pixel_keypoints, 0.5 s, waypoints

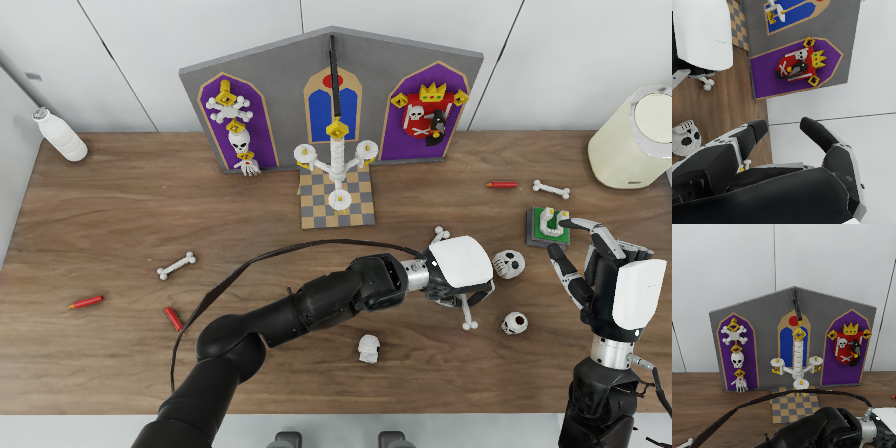R 322 18 649, -42 -61 68, 11 -77 -63, 31, tips -9 129 179, -6 181 173, -12 129 110, -34 125 105, -51 127 109. L 228 138 804, 19 69 70, 98 -18 -9, 8, tips 50 142 167, 46 171 161, 41 131 105, 62 128 97, 78 128 96. Camera 849, 0 -41 -91

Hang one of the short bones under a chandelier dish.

R793607500714540503731496497t500500500i500499500m500500500 L616522486657587441646597444t500500500
